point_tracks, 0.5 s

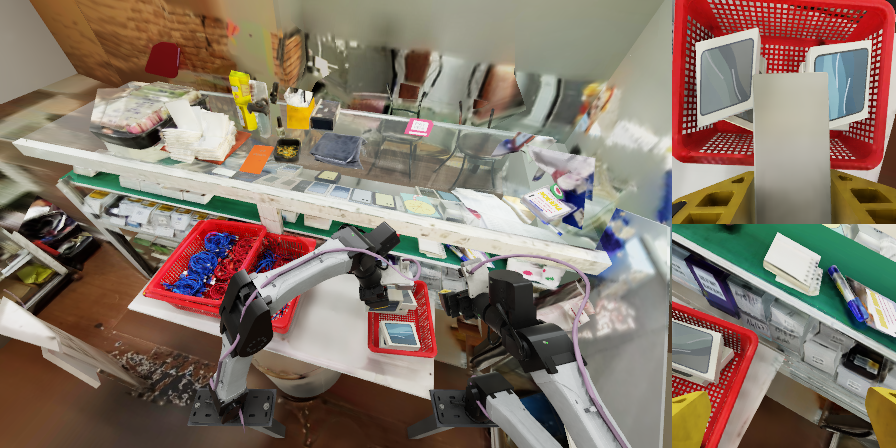R 325 165 697, -6 -17 98, 95 -30 0, 85. L 121 192 735, 39 65 65, 0 71 -71, 35. Camera 858, 0 -66 -75
0: (492.0, 311.2, 0.579)
1: (443.5, 294.7, 0.697)
2: (482.4, 282.5, 0.698)
10: (366.4, 271.3, 0.657)
11: (381.8, 304.6, 0.715)
12: (379.6, 286.5, 0.754)

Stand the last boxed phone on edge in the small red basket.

0: (520.1, 300.0, 0.578)
1: (472.2, 300.9, 0.697)
2: (516.0, 309.8, 0.682)
10: (388.5, 272.4, 0.669)
11: (400.9, 303.4, 0.731)
12: (399.7, 290.8, 0.758)
